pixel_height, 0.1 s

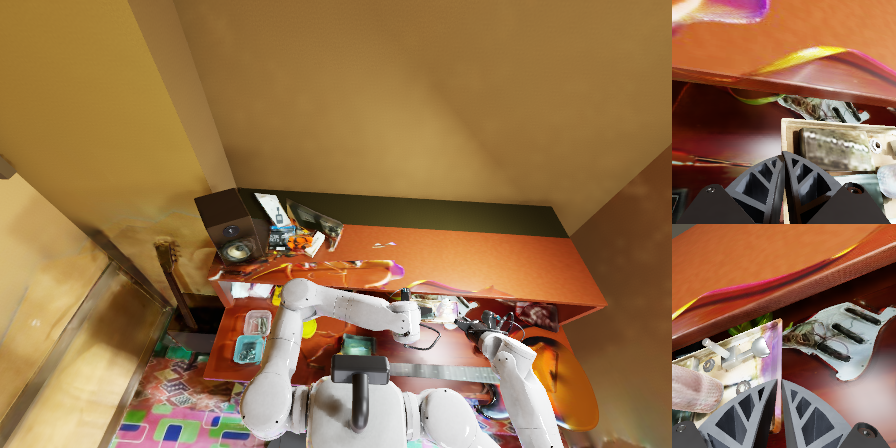R 453 987 374, -11 69 72, 90 37 -22, 4. L 289 990 420, 33 81 49, 94 -34 -7, 5. Camera 1251, 1 78 63, 100 -2 0

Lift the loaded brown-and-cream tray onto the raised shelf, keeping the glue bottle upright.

R463314285501500499496 L414301285501500500495
